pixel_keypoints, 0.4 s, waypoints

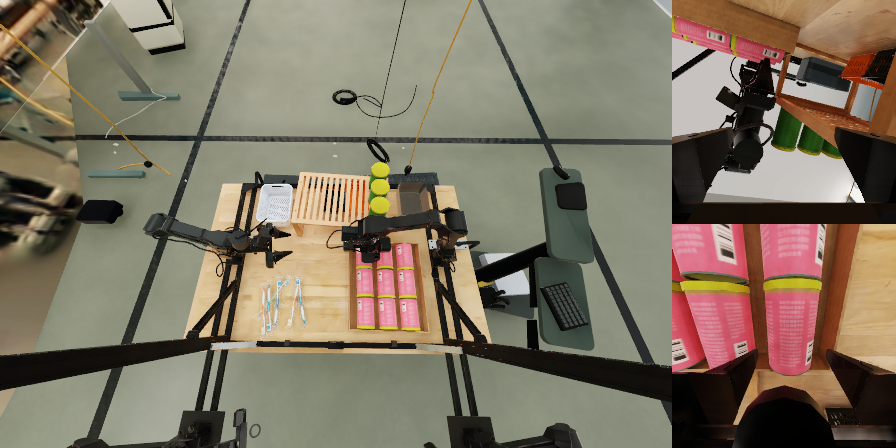R 123 107 969, 1 41 91, -100 -1 2, 80. L -189 79 912, 97 -4 25, -19 -76 62, 80. Camera 1014, -1 -41 -91

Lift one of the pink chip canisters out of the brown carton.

R531528542539542537517541537 L427539477459521458458557471
